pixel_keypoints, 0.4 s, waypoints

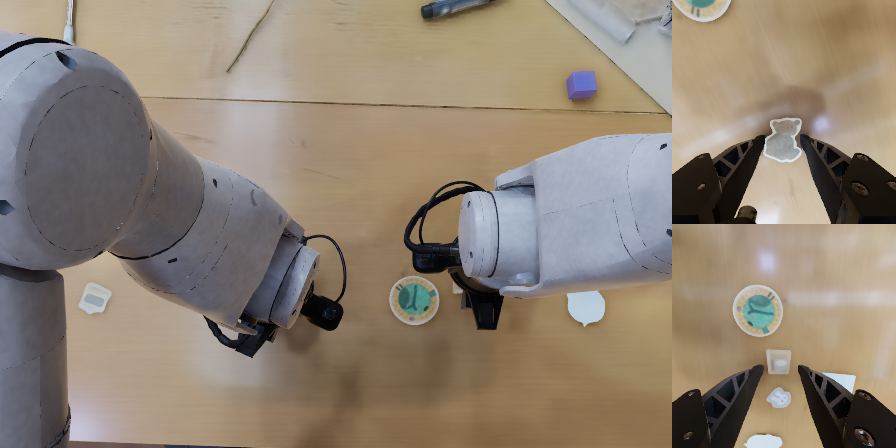R 170 64 829, 0 22 97, 1 -97 22, 44. L -74 97 844, 0 25 97, -40 89 -23, 43. Camera 858, 0 -23 -97

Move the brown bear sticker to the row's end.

R658552500637618499635536501 L425590487426642490444585487
